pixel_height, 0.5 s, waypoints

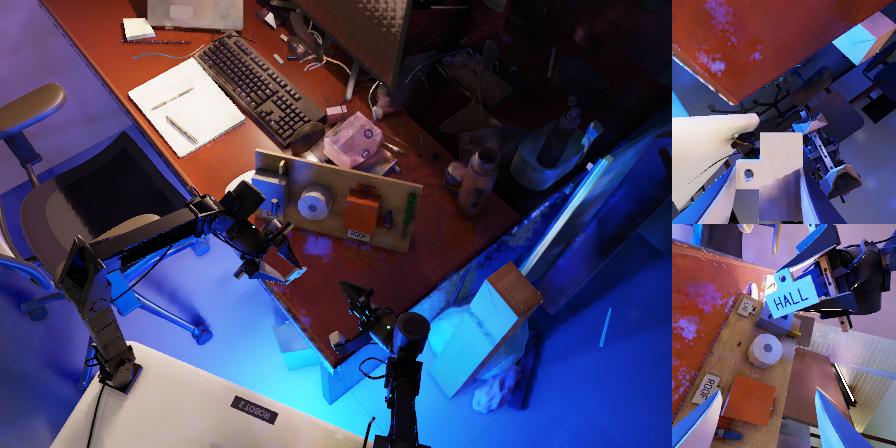R 24 1082 480, -64 13 76, -23 -97 -3, 68. L -98 1085 524, 71 60 -37, 70 -56 44, 44. Camera 1244, 0 86 51, 100 0 0

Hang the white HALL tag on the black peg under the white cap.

R348291161500500499501 L317277159459498508456
